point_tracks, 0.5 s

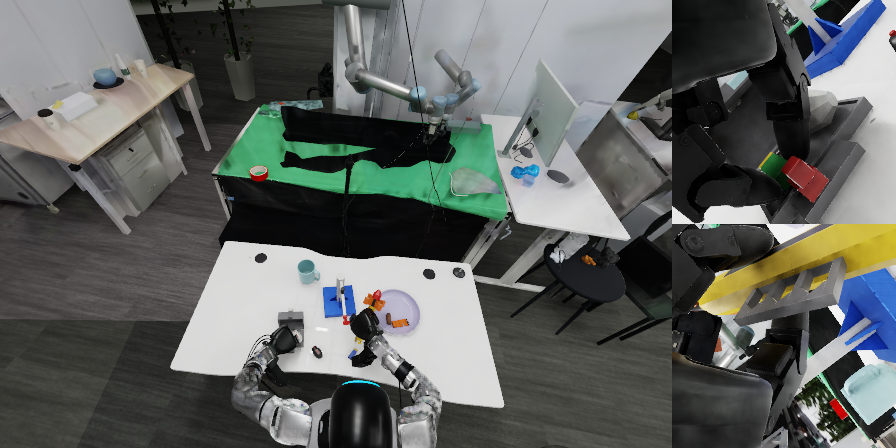R 113 370 1093, 30 9 95, -86 -41 31, 27, tips -9 67 131, -8 103 129, -48 45 62. L -197 452 1115, -24 18 95, -93 24 -28, 17, tips 6 -77 129, 8 -97 128, -40 -46 63. Camera 1163, 2 -66 -75
0: (358.8, 330.6, 0.979)
1: (371.4, 325.5, 1.086)
2: (360.4, 319.2, 1.100)
3: (-0.009, 0.067, 0.131)
4: (-0.008, 0.103, 0.129)
5: (-0.048, 0.045, 0.062)
10: (287.3, 348.7, 1.001)
11: (280.1, 343.3, 1.110)
12: (289.4, 339.9, 1.121)
13: (0.006, -0.077, 0.129)
14: (0.008, -0.097, 0.128)
15: (-0.040, -0.046, 0.063)

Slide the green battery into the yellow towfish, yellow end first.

0: (369.7, 333.6, 0.949)
1: (370.2, 332.1, 1.062)
2: (365.8, 328.5, 1.067)
4: (-0.008, 0.104, 0.129)
10: (286.7, 347.6, 0.988)
11: (281.4, 341.7, 1.100)
12: (286.6, 339.8, 1.105)
14: (0.007, -0.097, 0.128)
